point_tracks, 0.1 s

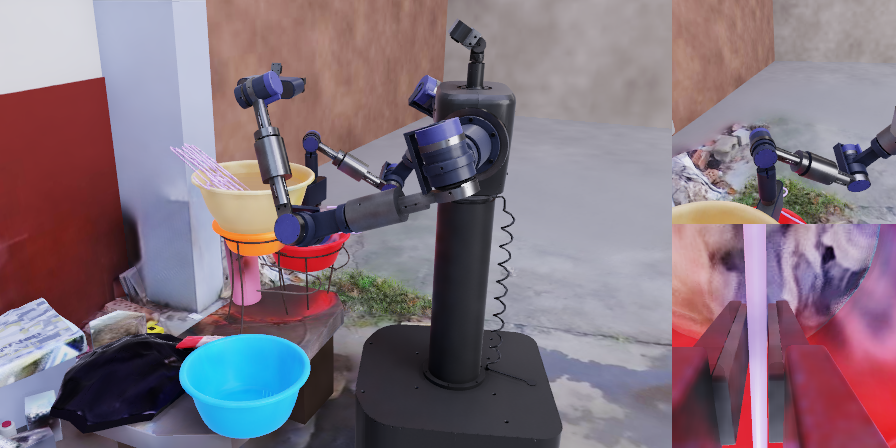R -86 3 2328, 1 93 36, 49 -32 81, 7. L -140 -411 1782, 27 -34 90, 96 11 -25, 90. Camera 956, 0 -94 -34
0: (312.2, 194.2, 2.284)
1: (311.1, 225.8, 2.317)
2: (314.8, 223.5, 2.339)
10: (272.1, 86.1, 1.674)
11: (305.4, 81.5, 1.769)
12: (269.3, 79.4, 1.795)

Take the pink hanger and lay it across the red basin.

0: (312.1, 198.2, 2.287)
1: (311.8, 229.4, 2.323)
2: (314.6, 227.6, 2.339)
10: (272.1, 86.1, 1.674)
11: (305.5, 81.5, 1.769)
12: (269.2, 79.4, 1.795)
